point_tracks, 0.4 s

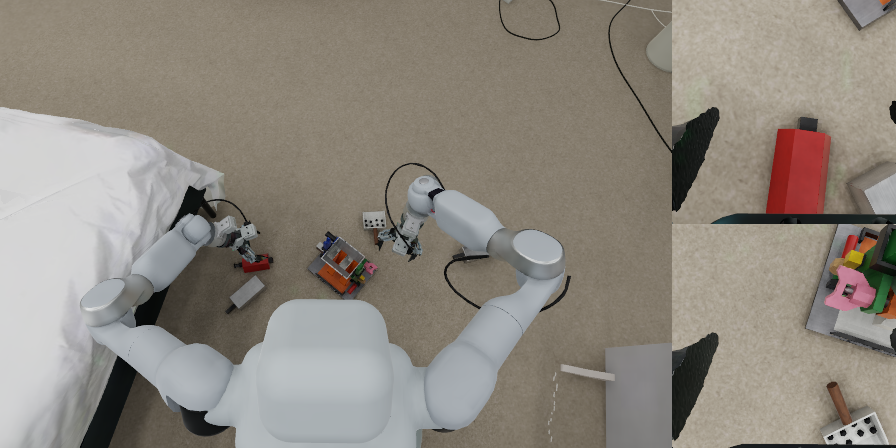R 189 106 1328, -19 63 75, -92 -38 9, 100. L -256 77 1430, 57 19 80, 29 86 -42, 101. Camera 1495, 0 -34 -94
0: (405.3, 233.9, 1.239)
1: (410.7, 263.6, 1.323)
2: (376.7, 249.2, 1.334)
10: (237.6, 240.3, 1.335)
11: (267.4, 261.0, 1.405)
12: (260.0, 230.9, 1.455)

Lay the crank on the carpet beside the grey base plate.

0: (418.9, 239.5, 1.230)
1: (426.0, 265.8, 1.321)
2: (390.0, 257.5, 1.322)
10: (231.6, 249.1, 1.321)
11: (257.6, 271.6, 1.401)
12: (253.0, 239.5, 1.445)
